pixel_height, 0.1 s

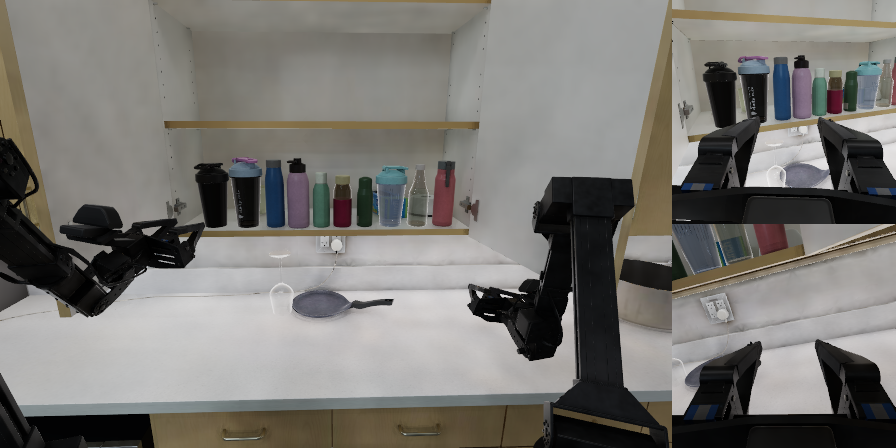R 363 381 818, -10 -15 98, 97 21 13, 54. L -285 173 653, 31 -29 91, 95 5 -32, 58. Camera 627, 0 25 97, 100 0 0

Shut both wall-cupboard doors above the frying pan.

R494305214493501505499 L176234443498500498499
